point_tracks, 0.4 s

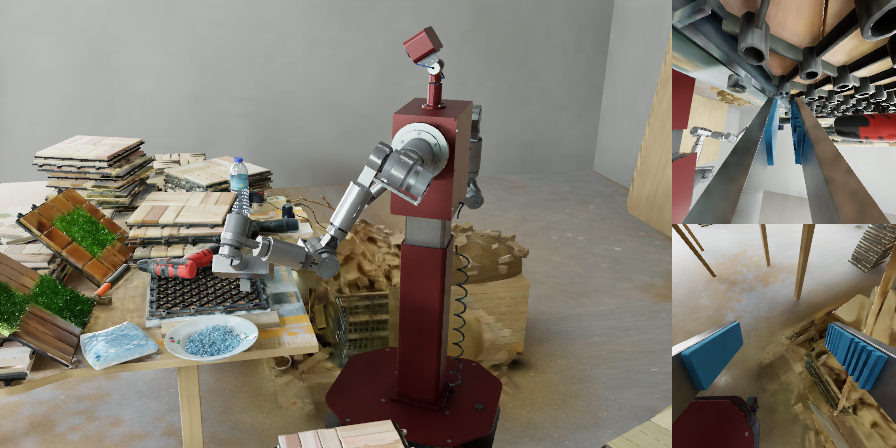R 13 -8 2708, -68 57 47, 35 -31 88, 74. L -228 140 1982, 6 24 97, -100 -3 7, 11. Base. Camera 868, 0 -94 -34
0: (362.0, 202.9, 2.652)
1: (335.1, 225.7, 2.667)
2: (343.9, 218.0, 2.750)
10: (244.1, 267.4, 1.866)
11: (246.4, 275.4, 1.983)
12: (257.7, 275.8, 1.981)
base: (0.000, 0.000, 0.000)

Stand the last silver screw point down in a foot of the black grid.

0: (362.0, 202.9, 2.652)
1: (335.1, 225.8, 2.667)
2: (343.9, 218.1, 2.750)
10: (242.9, 260.1, 1.849)
11: (245.8, 269.9, 1.966)
12: (256.7, 270.8, 1.963)
